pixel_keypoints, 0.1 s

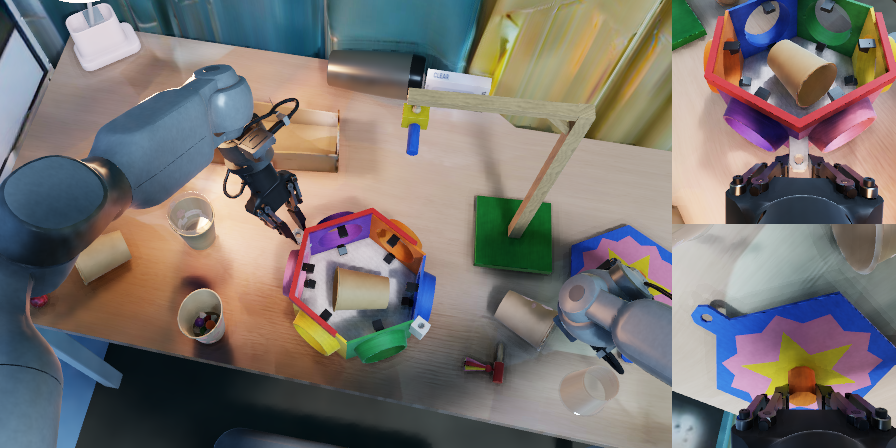R 488 93 1110, 53 -3 85, -58 -75 33, 30. L -62 19 1125, 39 66 64, -66 69 -31, 22. Camera 1089, 0 -41 -91

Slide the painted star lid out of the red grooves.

R782601506798596509789582501 L431442500459523503468511497
